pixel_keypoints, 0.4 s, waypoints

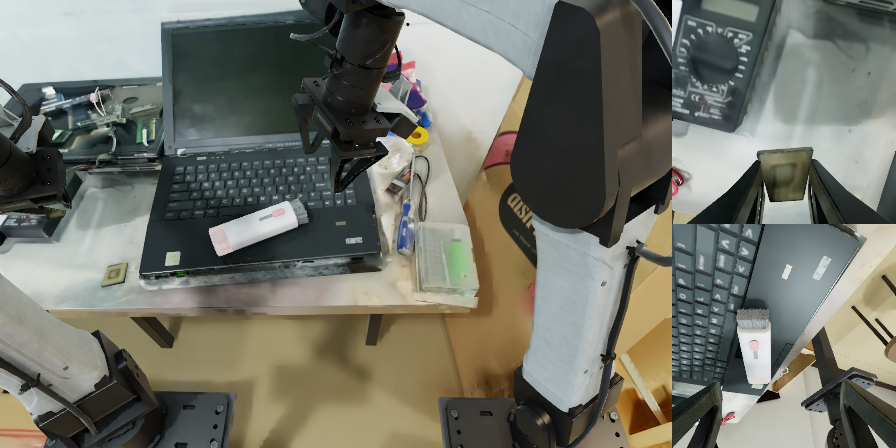R -13 -77 535, -28 68 67, 48 71 -52, 74. L -409 -28 612, -8 37 93, 97 -20 16, 30. Camera 570, 0 -57 -82

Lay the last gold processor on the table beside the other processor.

R519279500474376498507444502 L163485479238528482204538486
